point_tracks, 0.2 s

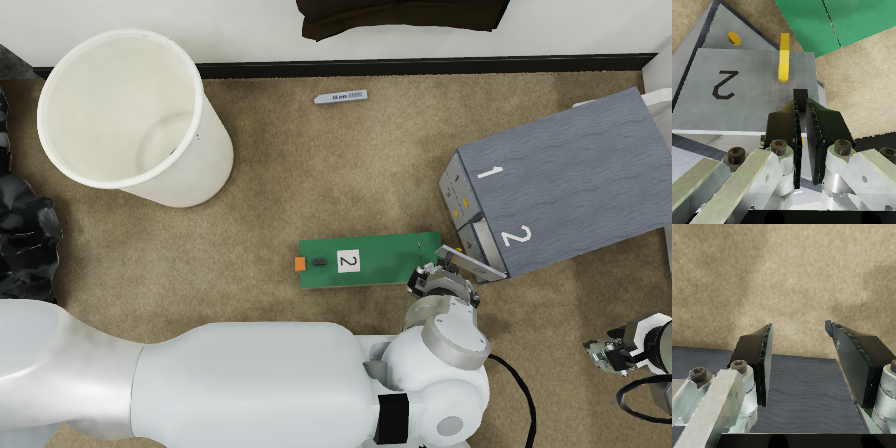R 376 166 625, 7 19 98, -92 40 -1, 40. L 168 60 669, 28 -28 92, -89 -42 15, 9. Camera 860, -7 -19 -98
0: (654.0, 347.1, 0.508)
1: (619.4, 332.1, 0.626)
2: (581.3, 348.8, 0.625)
10: (441.0, 298.0, 0.559)
11: (437.3, 259.5, 0.672)
12: (455.1, 267.9, 0.667)

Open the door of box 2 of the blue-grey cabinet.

0: (654.1, 347.2, 0.508)
1: (619.5, 332.2, 0.626)
2: (581.4, 348.9, 0.625)
10: (443.8, 306.0, 0.557)
11: (439.4, 266.5, 0.669)
12: (452.0, 271.4, 0.667)
